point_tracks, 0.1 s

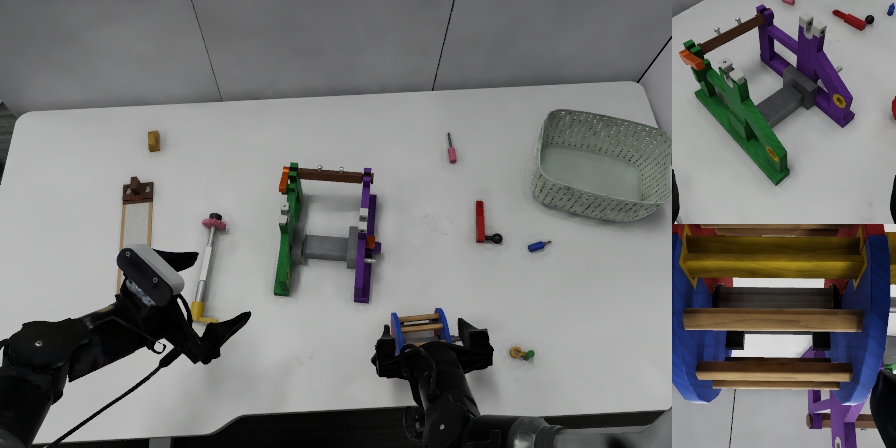R 122 150 776, -4 -34 94, -100 9 -1, 95. L -151 81 695, 61 -24 76, 68 66 -34, 99. Camera 861, -2 -43 -90
0: (443.4, 385.9, 0.663)
1: (465.9, 328.7, 0.776)
2: (383.0, 336.6, 0.776)
10: (127.3, 325.6, 0.604)
11: (243.4, 323.8, 0.675)
12: (185.4, 256.7, 0.715)

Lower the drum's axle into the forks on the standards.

0: (441.2, 380.3, 0.673)
1: (462.9, 325.6, 0.787)
2: (381.7, 332.9, 0.785)
10: (127.3, 325.6, 0.604)
11: (243.6, 324.0, 0.675)
12: (185.2, 256.5, 0.715)
